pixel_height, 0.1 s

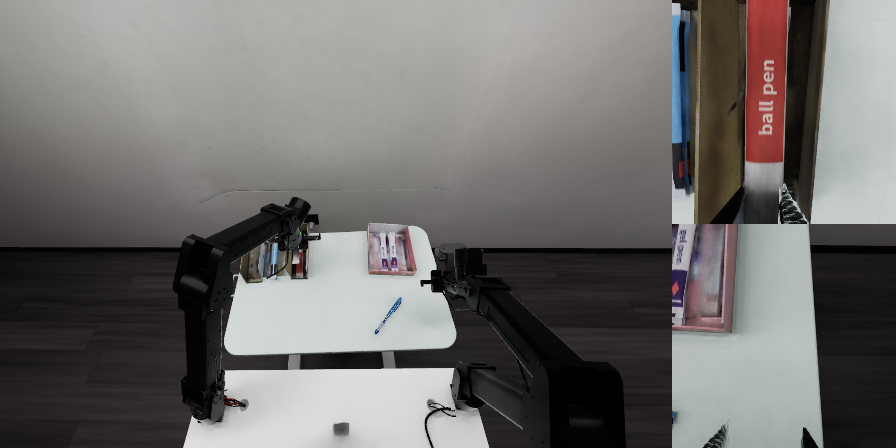R 299 729 383, 1 83 55, 100 0 -1, 34. L -155 740 518, -4 95 32, 100 2 8, 17. Camera 863, -2 77 64, 100 3 0

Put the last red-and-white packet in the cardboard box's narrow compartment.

R443280134500500500499 L296247117497500500486
